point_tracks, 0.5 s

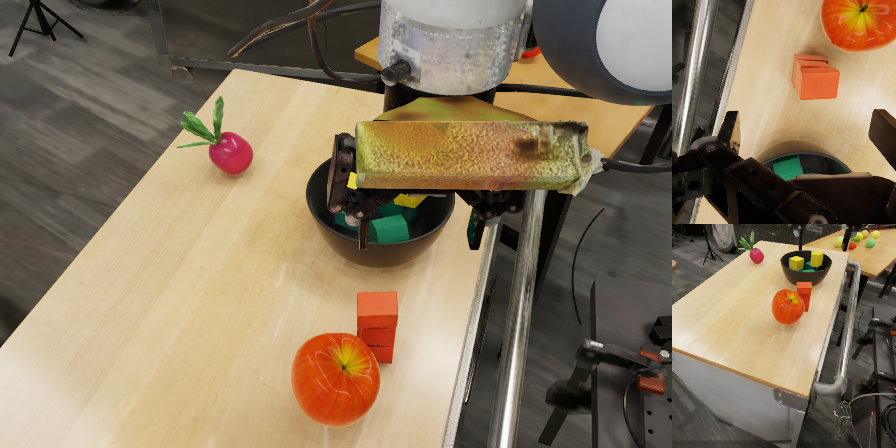R 69 16 544, 0 72 69, -100 0 0, 87. Camera 549, 0 -72 -69
0: (433.7, 125.6, 0.461)
1: (481.6, 243.2, 0.544)
2: (354.7, 242.6, 0.544)

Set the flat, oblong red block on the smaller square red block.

done
